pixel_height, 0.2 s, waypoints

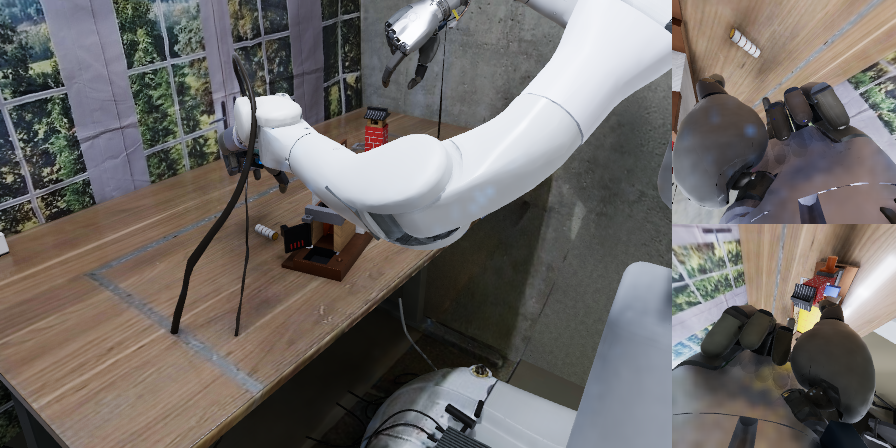R 136 267 1144, -28 91 29, 92 17 35, 46, tips -74 -132 231, -72 -191 231, -38 -144 129, -10 -143 128, 2 -156 117. L -140 428 960, 6 99 14, -73 -5 68, 66, tips -73 126 224, -73 205 225, -30 148 125, -9 148 127, 6 160 114. Camera 550, 0 48 88, 100 0 0

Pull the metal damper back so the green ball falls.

R403086274506490502499m500500500 L265199089492501504503t500500500i500500500
